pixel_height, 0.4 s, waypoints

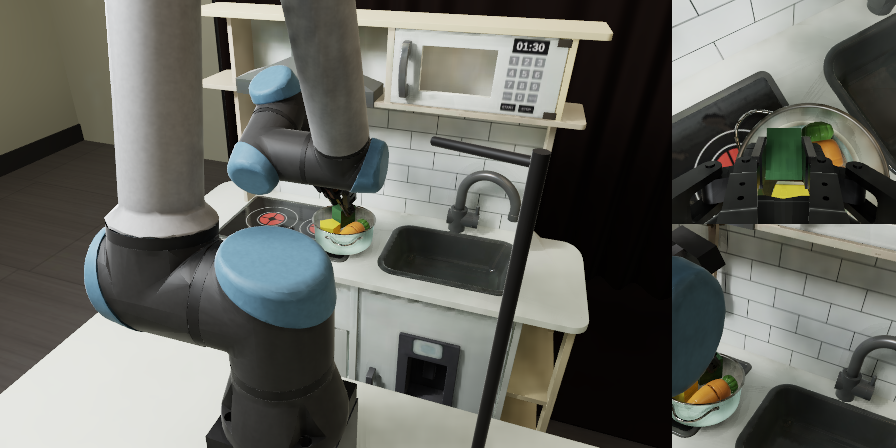R 14 450 870, 37 87 32, 64 1 -76, 25. Camera 520, 0 49 87, 100 -1 0

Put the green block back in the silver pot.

R342208063499500501514
